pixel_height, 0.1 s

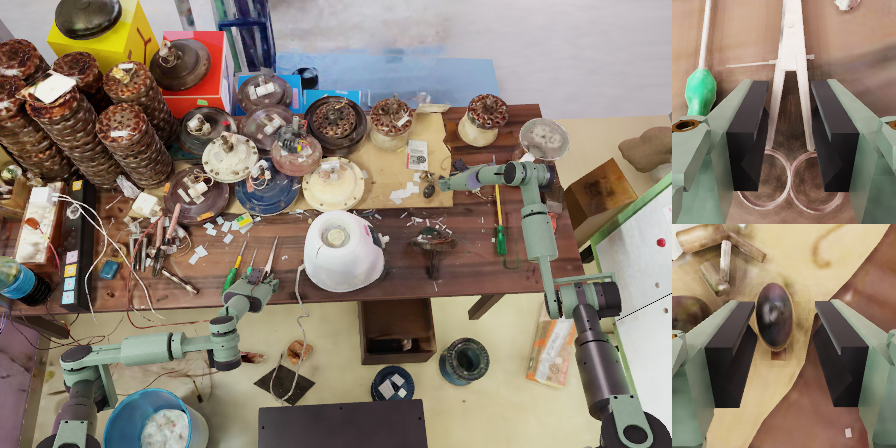R 326 1319 725, -24 87 43, 86 -1 50, 29. L -200 1325 426, 12 81 57, 98 0 -22, 21. Camera 1348, 0 91 40, 100 0 0

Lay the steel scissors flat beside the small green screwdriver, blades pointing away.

R447180021501499501481 L264278020500500500512
